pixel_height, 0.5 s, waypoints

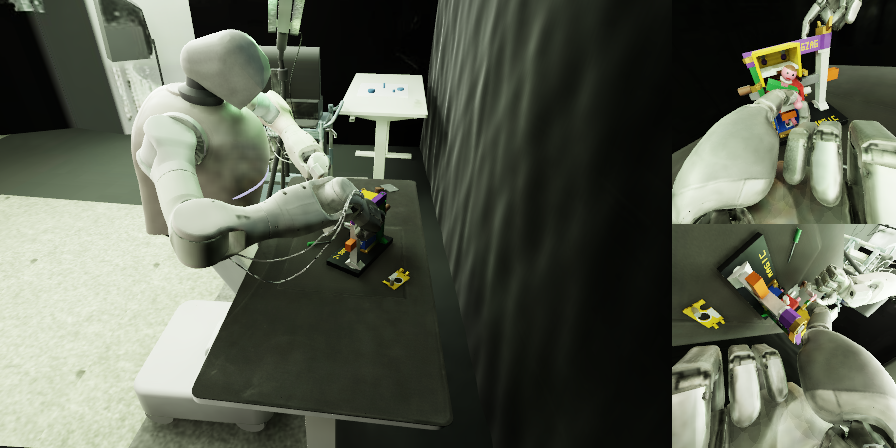R 64 616 973, -18 82 55, -95 -29 13, 94, tips -67 -41 197, -70 -153 196, -28 -79 96, -7 -84 89, 10 -90 78. L 19 673 1179, 50 -22 -84, -37 82 -44, 9, tips -39 85 189, -39 101 189, -25 77 97, -6 79 93, 13 85 83. Camera 816, 0 53 85, 100 0 0

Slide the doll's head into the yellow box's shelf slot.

R359225200500500500501t500500500i500500500r500500500 L343206155468487536491i500500500m500500500r500500500l500500500
